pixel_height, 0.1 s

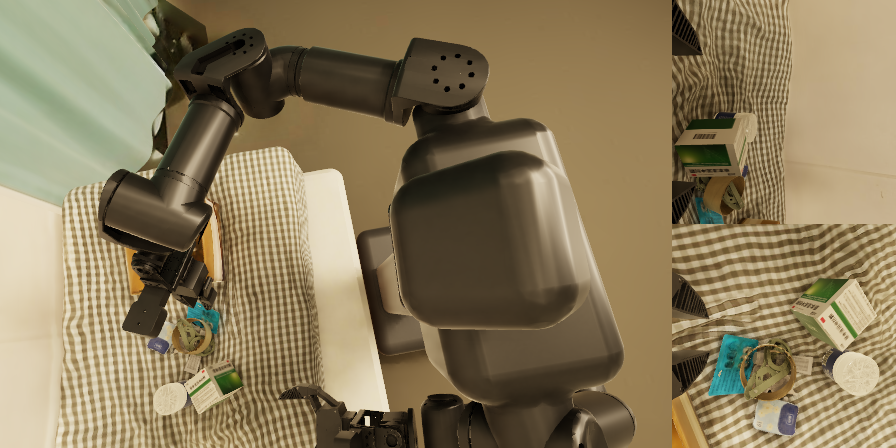R -283 774 12, -1 93 -36, -98 6 16, 26. L -122 776 -222, -97 24 -1, -2 -1 100, 94. Camera 953, 0 97 22, 100 0 0

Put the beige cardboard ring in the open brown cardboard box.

R194316172510483503499
